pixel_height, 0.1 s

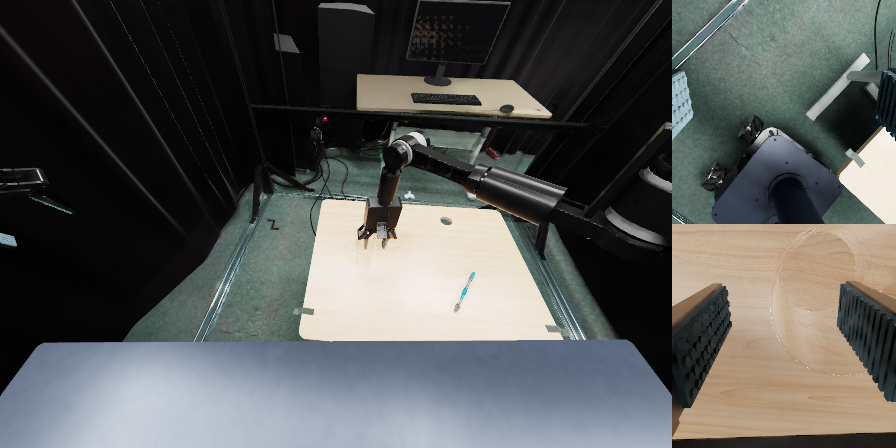R 133 646 443, 0 100 0, -100 0 -4, 54. L -492 300 244, 1 95 30, 75 -21 63, 84. Base. Camera 746, 0 77 64, 100 0 0

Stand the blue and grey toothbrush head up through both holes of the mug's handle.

R375243111500501500531 L044225447500500500500 B500500500
